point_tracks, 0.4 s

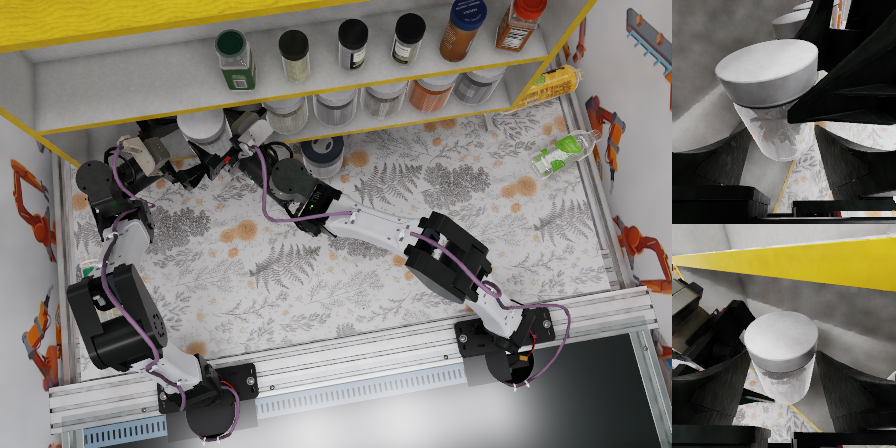R -222 -169 940, -75 -66 -5, 63 -73 26, 82. L -251 -158 993, 82 -56 9, 56 83 1, 83. Camera 1130, 0 -22 -98
0: (261.3, 173.6, 0.947)
1: (189.6, 148.1, 0.927)
2: (229.9, 108.4, 0.954)
10: (145.6, 174.6, 0.982)
11: (216.5, 162.0, 0.993)
12: (185.3, 116.1, 0.993)

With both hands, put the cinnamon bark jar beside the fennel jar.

0: (271.1, 182.6, 0.943)
1: (196.9, 159.3, 0.921)
2: (242.0, 114.6, 0.951)
10: (146.1, 174.6, 0.976)
11: (216.3, 159.7, 0.984)
12: (185.7, 116.0, 0.987)
